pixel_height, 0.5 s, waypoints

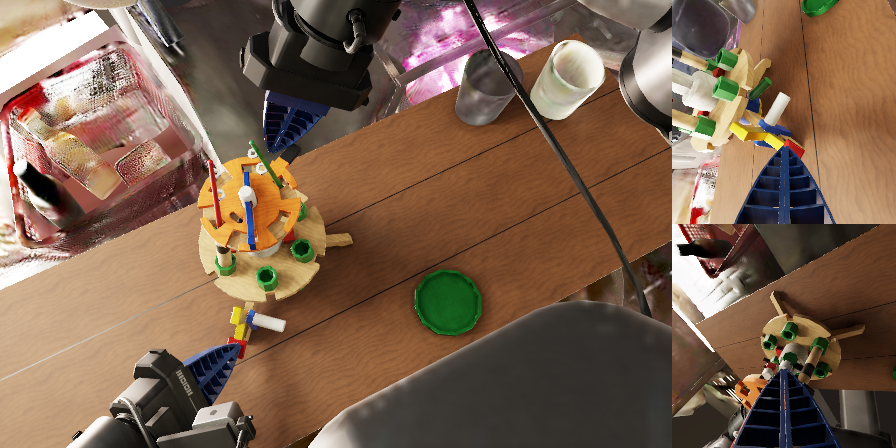R -64 535 298, -40 88 -26, 91 40 -3, 0. L -126 682 105, 48 54 69, 36 60 -71, 0. Camera 878, 0 93 36, 100 0 0

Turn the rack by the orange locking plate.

R302160344501510500500 L228352196500500500500
